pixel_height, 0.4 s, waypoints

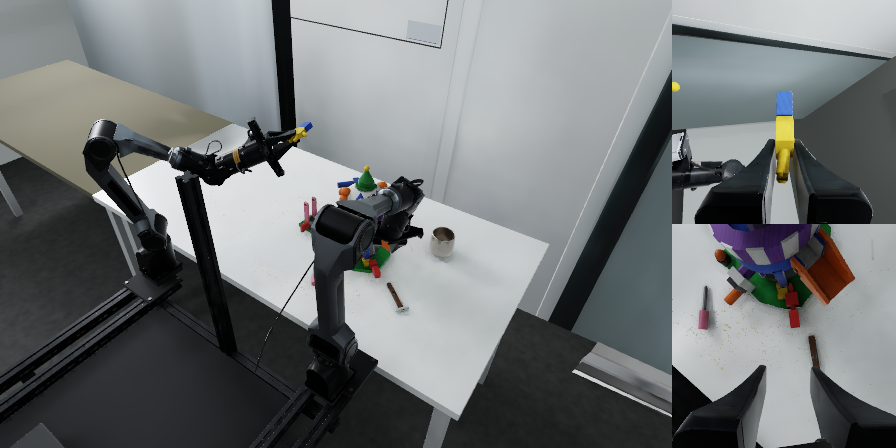R 129 783 861, -12 96 25, 99 11 7, 36. L -103 537 991, 92 -37 11, -38 -93 4, 13. Camera 948, 0 63 77, 100 -1 0

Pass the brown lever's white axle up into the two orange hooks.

R401288062472476484499 L293138409501500500487
